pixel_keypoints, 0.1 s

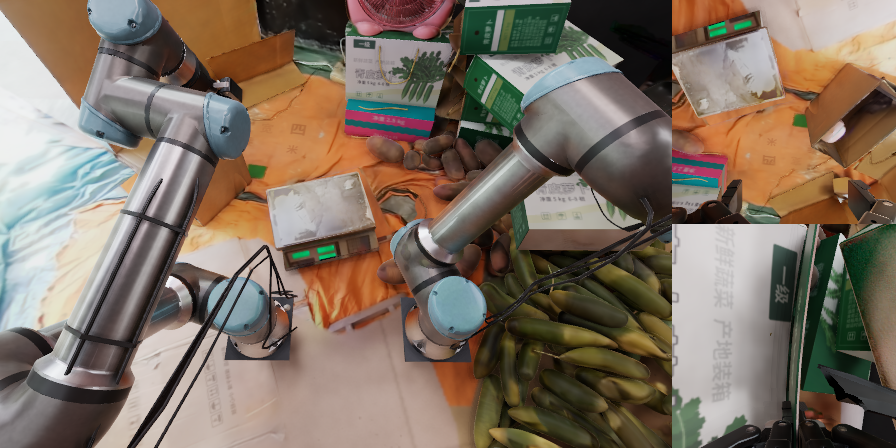R 740 -206 1047, 7 -14 99, -1 -99 -14, 4. L -258 -249 749, 2 4 100, -100 -1 2, 88. Camera 1128, -2 -47 -88

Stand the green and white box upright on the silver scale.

R796392422763400430762392431
